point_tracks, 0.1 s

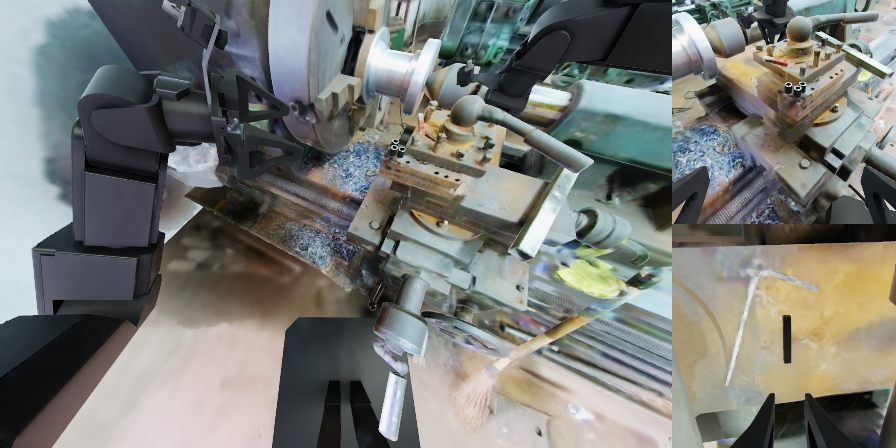R 348 -233 463, 6 35 93, 49 -82 28, 18. L -71 -138 285, 90 -8 43, 30 83 -47, 100. Base. Camera 1376, -1 -50 -87
0: (526.0, 70.3, 0.350)
1: (480.5, 131.0, 0.457)
2: (485.1, 119.9, 0.468)
10: (185.9, 115.9, 0.233)
11: (295.5, 156.3, 0.256)
12: (280.4, 106.6, 0.313)
base: (0.000, 0.000, 0.000)

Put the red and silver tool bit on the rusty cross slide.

0: (551.1, 39.1, 0.312)
1: (493.1, 113.1, 0.419)
2: (498.0, 101.4, 0.430)
10: (186.0, 116.1, 0.233)
11: (295.5, 156.4, 0.257)
12: (280.4, 106.7, 0.313)
